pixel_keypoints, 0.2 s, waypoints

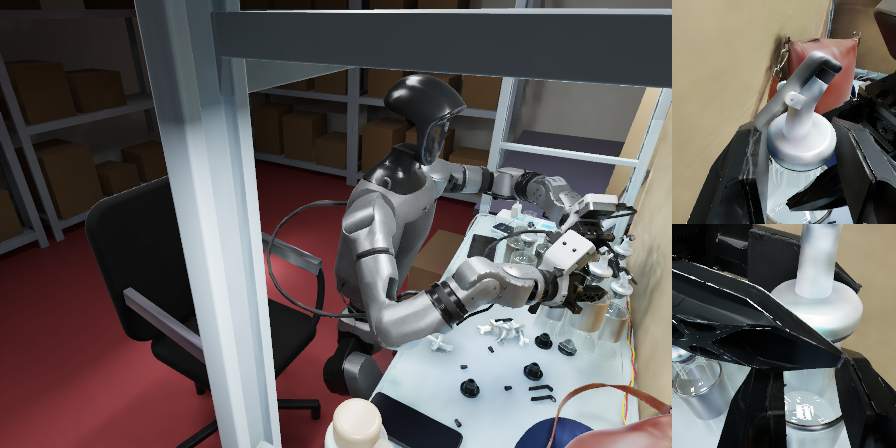R 420 103 677, 94 7 34, 27 45 -85, 25. L 419 75 658, -11 61 -78, -99 -6 9, 35. Camera 610, 0 -89 -46

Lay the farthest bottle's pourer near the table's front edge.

R699593501750590486760600517 L737501500756570498770572503
